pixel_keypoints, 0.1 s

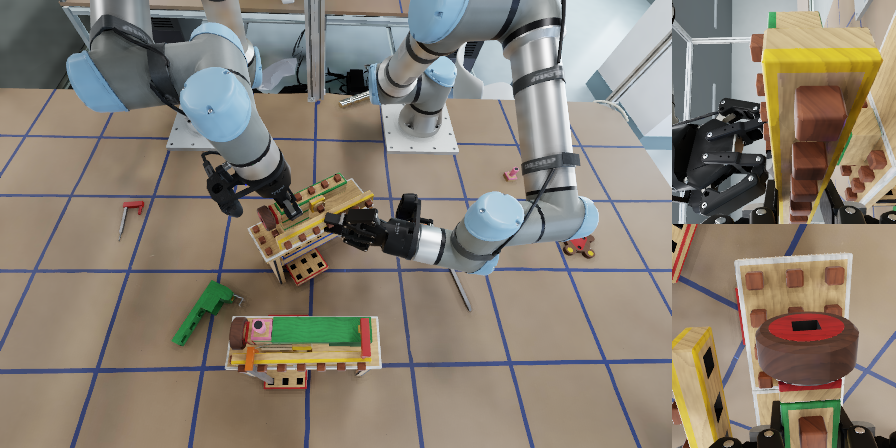R -92 -36 657, 17 37 91, -52 -76 40, 32. L -11 -2 641, -97 -22 8, -4 50 86, 31. Camera 809, 4 -50 -87

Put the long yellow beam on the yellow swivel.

R436432500458480510454469491 L551516500493501479494493521
